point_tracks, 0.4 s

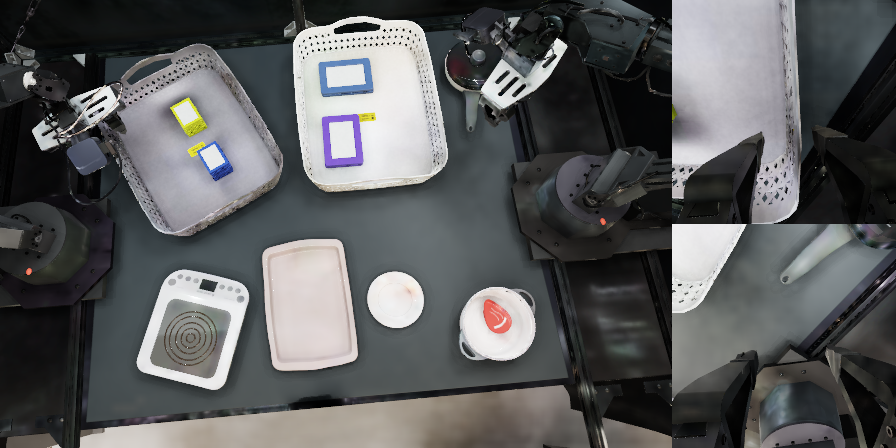R 279 -189 770, 2 29 96, 72 -67 19, 52. L -421 -164 868, 14 21 97, -85 53 1, 38. Camera 833, -1 -28 -96
0: (532.0, 65.8, 0.656)
1: (489.7, 123.9, 0.764)
2: (517.9, 96.9, 0.777)
10: (66.4, 106.9, 0.752)
11: (98.2, 144.4, 0.868)
12: (124.4, 128.0, 0.868)

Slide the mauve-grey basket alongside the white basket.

0: (532.0, 65.7, 0.656)
1: (489.6, 123.9, 0.764)
2: (518.0, 96.7, 0.777)
10: (66.1, 107.0, 0.751)
11: (106.7, 138.9, 0.867)
12: (115.7, 133.2, 0.867)
